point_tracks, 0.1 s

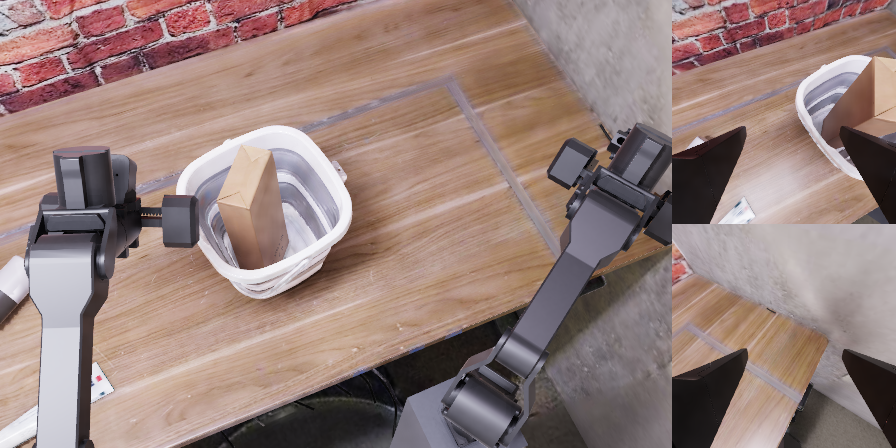R 408 -61 999, 45 -24 86, 80 53 -27, 86. L -261 -22 924, 1 -25 97, 100 2 0, 86. Camera 1122, 0 -47 -88
0: (614.5, 199.5, 0.896)
1: (589.9, 162.4, 1.014)
2: (658.1, 200.7, 0.985)
10: (108.1, 231.5, 0.808)
11: (177.5, 208.5, 0.924)
12: (97.3, 206.8, 0.925)

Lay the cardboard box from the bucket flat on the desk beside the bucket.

0: (614.3, 199.6, 0.896)
1: (589.6, 162.5, 1.014)
2: (657.9, 200.8, 0.986)
10: (149.6, 211.8, 0.808)
11: (222.5, 201.2, 0.920)
12: (145.0, 188.0, 0.929)
